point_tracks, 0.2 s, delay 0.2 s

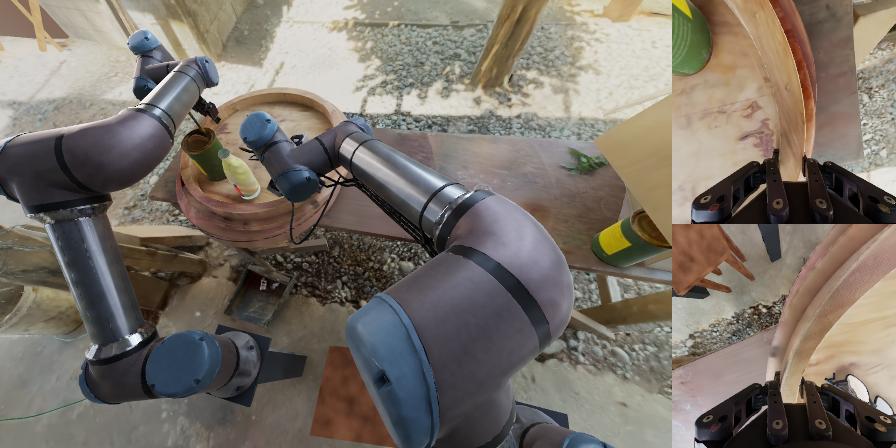R -64 -115 809, 30 23 92, -79 -48 38, 29. L -469 -403 1009, 20 30 93, -88 -36 31, 34. Camera 764, -11 -47 -88
0: (297.9, 169.7, 0.698)
1: (321.2, 189.8, 0.800)
2: (309.0, 183.0, 0.819)
10: (190.7, 94.6, 0.897)
11: (208.0, 116.8, 1.017)
12: (218.4, 120.1, 1.001)

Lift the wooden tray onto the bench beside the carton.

0: (295.2, 162.4, 0.675)
1: (315.7, 181.6, 0.782)
2: (310.4, 178.7, 0.790)
10: (185.5, 86.4, 0.872)
11: (207.1, 110.8, 0.987)
12: (211.1, 112.0, 0.981)
